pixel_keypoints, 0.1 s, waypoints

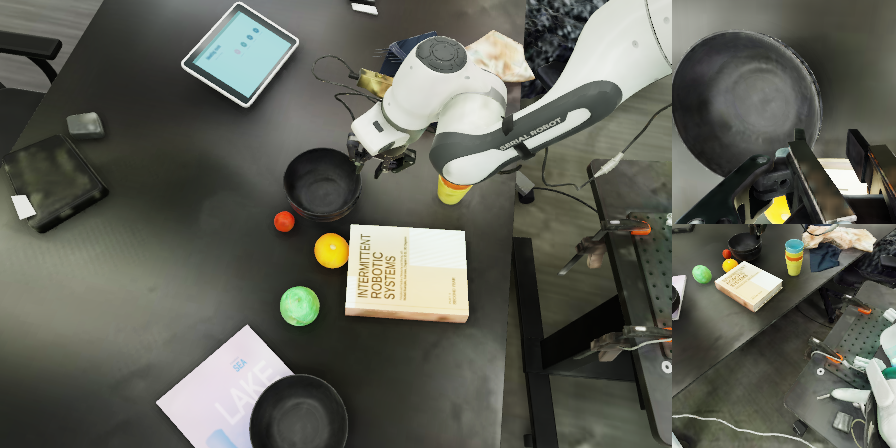R 67 -110 984, -24 38 89, 96 24 15, 35. Camera 976, 0 -44 -90

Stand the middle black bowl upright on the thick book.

R550383520520425517541434517
